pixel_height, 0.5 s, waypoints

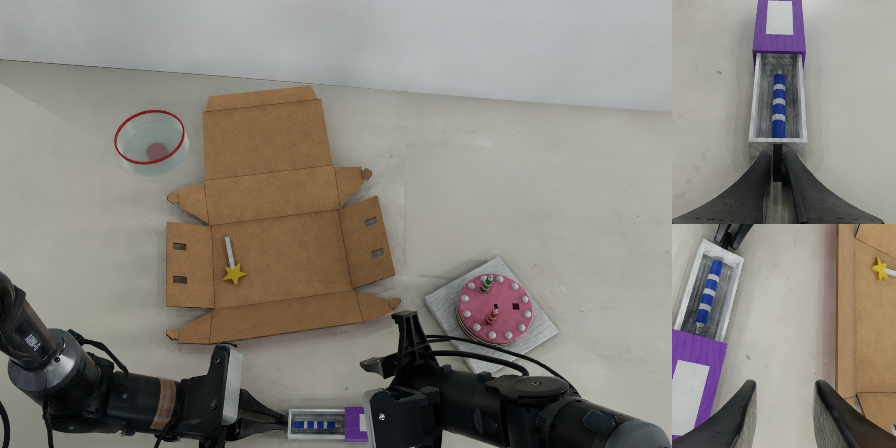R 44 628 169, -55 75 37, -15 -52 84, 28. L -76 688 134, 80 60 0, 0 0 -100, 5. Camera 713, 0 86 51, 100 0 0

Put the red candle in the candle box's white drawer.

R450334108523493429502 L272423024500500500496
